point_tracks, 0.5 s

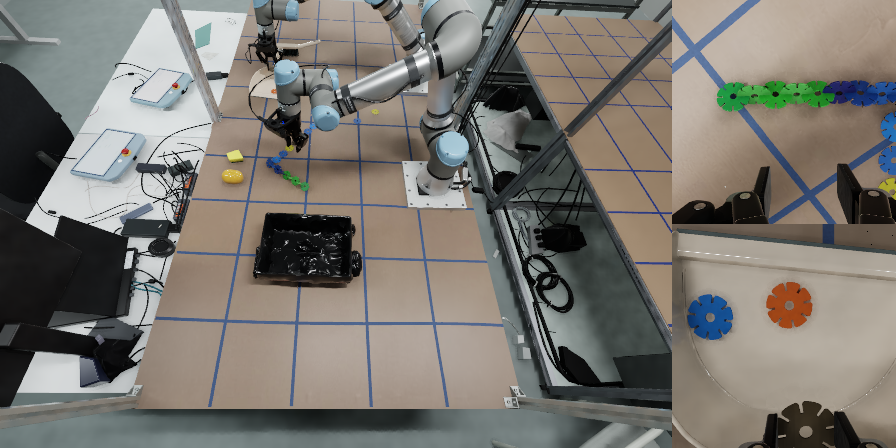R -331 -812 1484, -4 48 88, -100 -3 -3, 38. L -165 -303 1116, -4 48 88, -81 -53 25, 44. Camera 1018, 5 -48 -88
0: (268.5, 44.2, 1.379)
1: (278.0, 68.2, 1.485)
2: (266.9, 67.7, 1.483)
10: (290.8, 122.4, 1.010)
11: (287.4, 142.9, 1.124)
12: (300.1, 150.5, 1.108)

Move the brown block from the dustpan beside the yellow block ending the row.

0: (268.2, 42.7, 1.372)
1: (277.5, 66.9, 1.479)
2: (266.5, 66.4, 1.477)
10: (290.8, 122.4, 1.010)
11: (287.4, 142.9, 1.123)
12: (300.1, 150.4, 1.108)
